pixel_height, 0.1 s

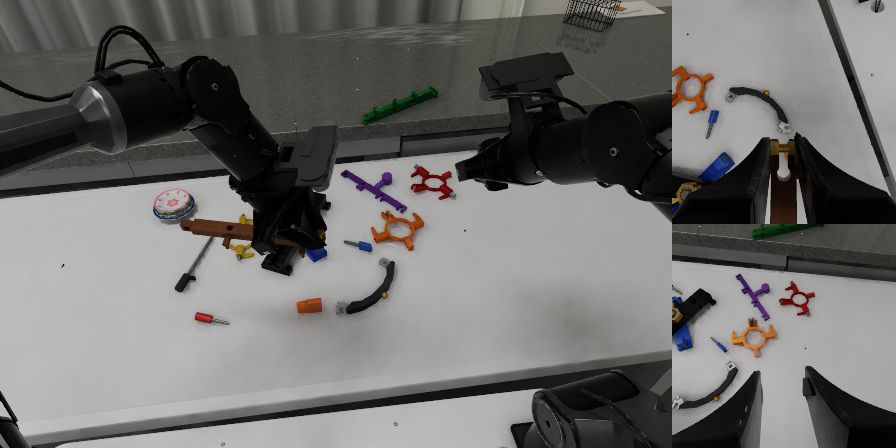R 175 337 438, -17 71 68, 97 -2 26, 27. L -42 399 396, 50 87 3, -17 13 -98, 18. Camera 582, -3 70 72, 100 4 0

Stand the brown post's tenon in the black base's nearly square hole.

R492167245500500500499 L304230194515509502482
